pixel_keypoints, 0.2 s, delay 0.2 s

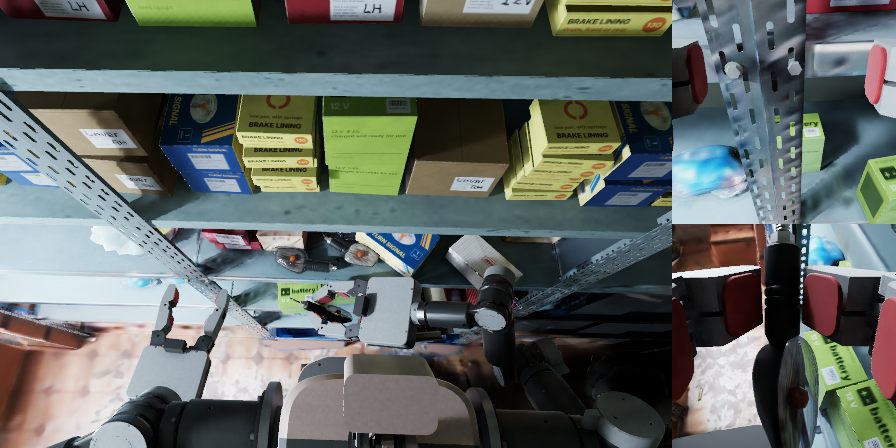R -53 202 1049, -82 7 56, 21 -88 42, 17. L -331 167 1055, 9 -76 64, 99 12 0, 106. Camera 1397, -1 -39 -92

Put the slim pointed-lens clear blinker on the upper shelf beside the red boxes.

R490610456445613458449594453 L349671500
